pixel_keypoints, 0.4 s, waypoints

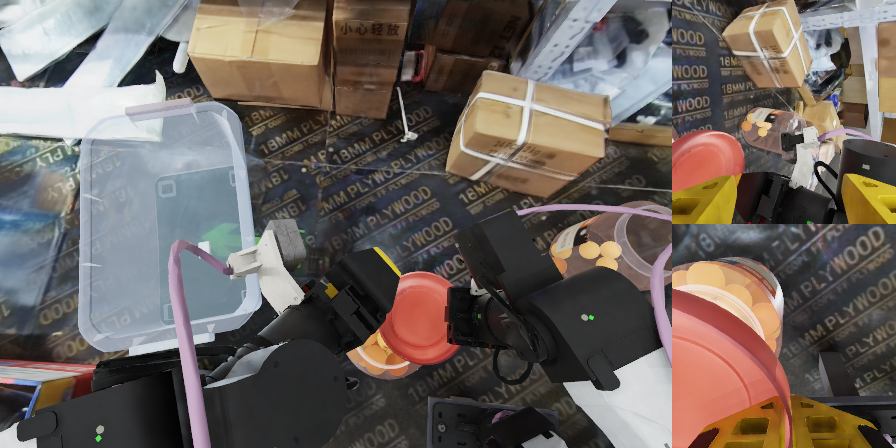R 182 132 506, 0 25 97, 99 10 -2, 2. L 33 54 379, 61 -45 65, 43 -50 -76, 54. Camera 844, 0 -27 -96

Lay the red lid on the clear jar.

R668641500624640500636642500 L495863795555724661540722675
